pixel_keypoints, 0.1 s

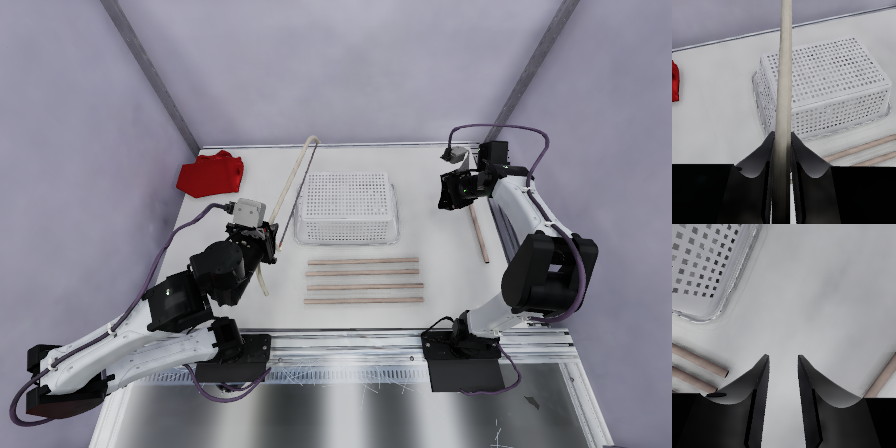R 320 -63 858, -32 -1 95, 89 -34 30, 21. L -139 5 633, 28 -72 63, 96 23 -15, 10. Camera 860, -2 -51 -86

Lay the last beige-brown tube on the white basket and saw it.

R650459512615456515630449509 L411571500441505501432502499
